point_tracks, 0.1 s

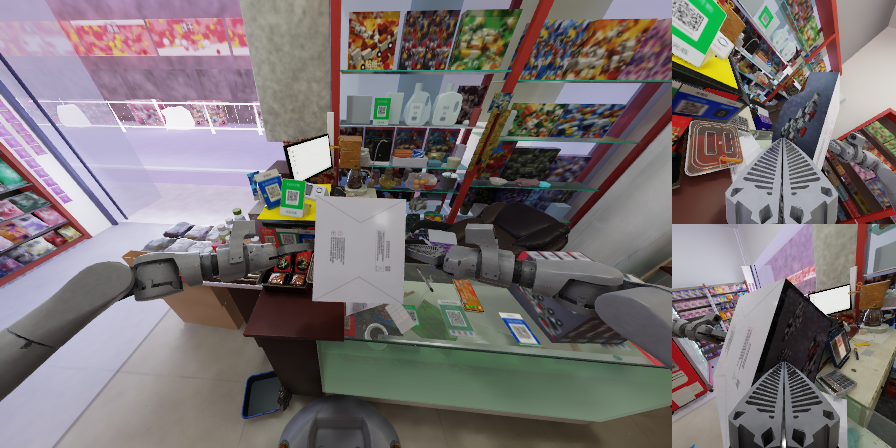R 201 73 559, -76 -12 64, 65 -26 72, 0. L -74 68 561, 82 -9 57, 52 -31 -80, 0. Base. Camera 743, 1 -81 -58
0: (449.9, 257.8, 0.481)
1: (402.3, 249.7, 0.551)
2: (404.9, 247.3, 0.566)
10: (270.2, 254.0, 0.493)
11: (312.5, 246.0, 0.553)
12: (309.7, 247.4, 0.569)
base: (0.000, 0.000, 0.000)

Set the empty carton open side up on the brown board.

0: (446.3, 258.8, 0.485)
1: (399.0, 251.1, 0.552)
2: (401.5, 247.8, 0.566)
10: (266.0, 255.1, 0.492)
11: (309.0, 247.5, 0.551)
12: (306.2, 248.1, 0.567)
